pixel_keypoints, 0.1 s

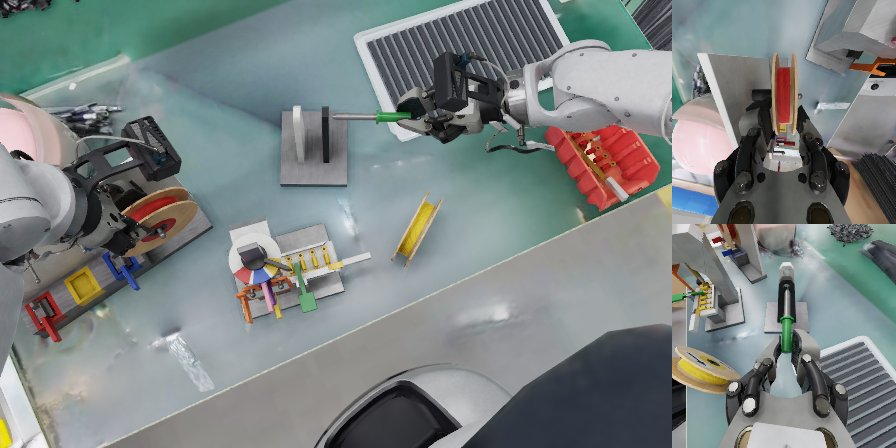R 97 -156 827, -92 9 37, 0 -97 25, 13. L -252 -4 715, 19 7 98, 59 79 -17, 28. Camera 891, 0 -25 -97

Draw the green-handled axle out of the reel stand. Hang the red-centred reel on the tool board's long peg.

R650320500566351502566331498 L242483502307505505298486498
